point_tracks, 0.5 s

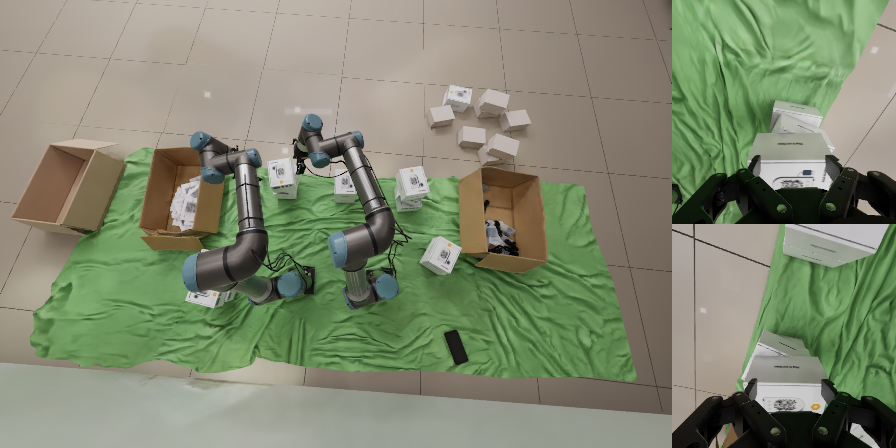R -207 -301 1024, -39 28 88, 19 96 -22, 88. L -391 -268 1018, 40 14 90, -18 -96 23, 88. Camera 1205, -1 -23 -97
0: (301.7, 152.3, 0.919)
1: (294.7, 157.1, 1.036)
2: (297.8, 175.5, 1.012)
10: (241.1, 162.4, 0.910)
11: (259.6, 163.0, 1.031)
12: (261.5, 181.6, 1.006)

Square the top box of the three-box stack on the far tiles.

0: (303.2, 159.8, 0.976)
1: (296.5, 163.4, 1.093)
2: (299.3, 181.0, 1.069)
10: (247.8, 168.8, 0.968)
11: (264.6, 168.7, 1.089)
12: (266.5, 186.5, 1.064)
